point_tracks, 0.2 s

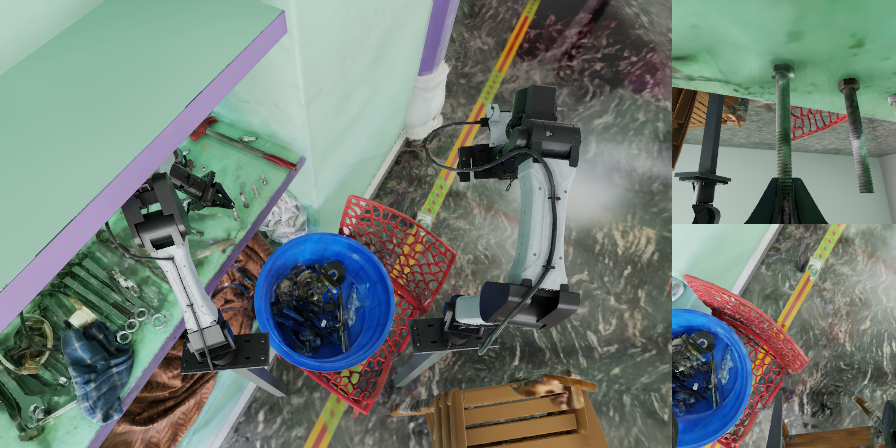R 310 -118 795, -3 1 100, 100 -5 3, 98. L -292 -52 1028, 67 42 62, 11 -87 48, 7. Camera 946, -1 -49 -87
0: (511.2, 157.5, 0.675)
1: (455.3, 169.3, 0.793)
2: (510.6, 166.8, 0.796)
10: (189.0, 183.6, 0.954)
11: (230.1, 200.8, 1.034)
12: (227.7, 209.1, 1.021)

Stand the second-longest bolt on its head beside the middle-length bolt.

0: (511.2, 157.4, 0.675)
1: (455.3, 169.1, 0.793)
2: (510.6, 166.6, 0.796)
10: (188.4, 183.7, 0.953)
11: (231.0, 196.0, 1.041)
12: (226.0, 214.0, 1.013)
